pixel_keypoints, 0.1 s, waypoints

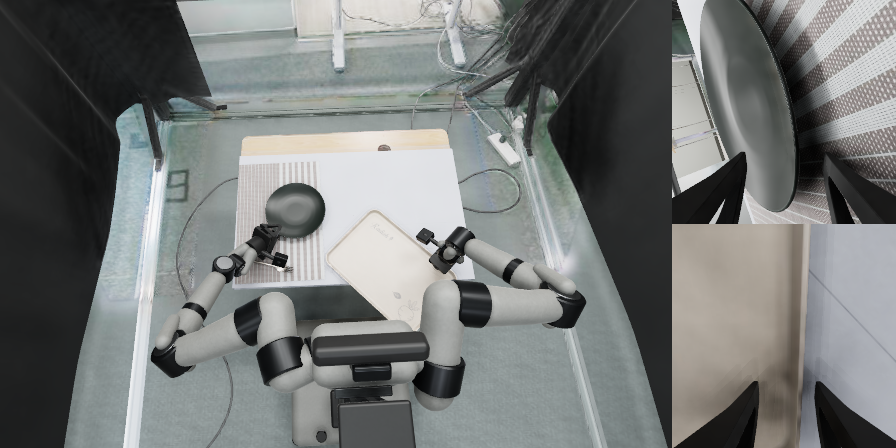R 340 128 1255, 0 37 93, 69 -67 27, 35. L -198 28 1281, 50 -40 77, -34 73 60, 49. Camera 1235, 0 -37 -93

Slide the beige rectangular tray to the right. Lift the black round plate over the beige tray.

R612542505600561508604555501 L420528504443509494445500514
